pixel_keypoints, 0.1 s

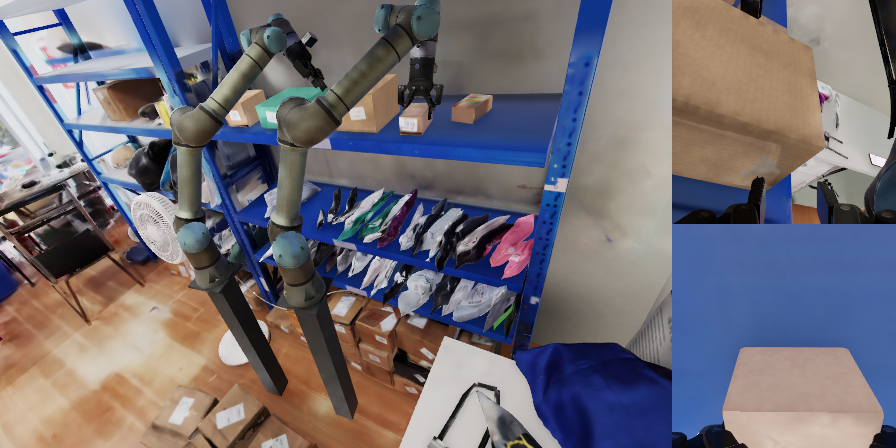R 262 -341 1107, 0 94 34, 84 19 -52, 69. L -59 -488 1214, 52 83 -23, -55 11 -83, 37. Camera 470, -19 -79 -59

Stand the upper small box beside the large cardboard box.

R584282499573342492589342508 L467257500480291504487296497
